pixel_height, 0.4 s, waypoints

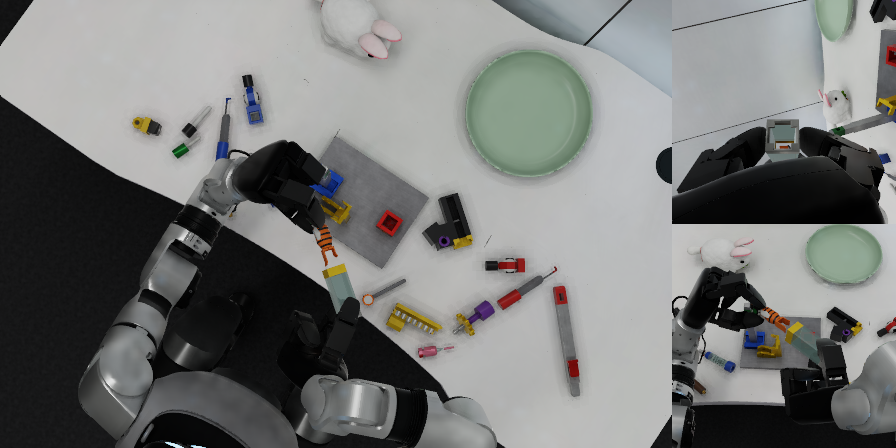R 11 1140 -19, 35 17 92, -27 96 -7, 23, tips -10 59 134, -11 91 131, -47 33 64. L -24 1143 87, 78 15 -61, 27 -96 11, 18, tips 4 69 123, 7 94 129, 44 39 55. Camera 1392, 0 100 7, 100 0 0

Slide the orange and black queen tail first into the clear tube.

R345304252500500500477t500500500i500500500m500500500 L320228249501500500482t500500500i500500500
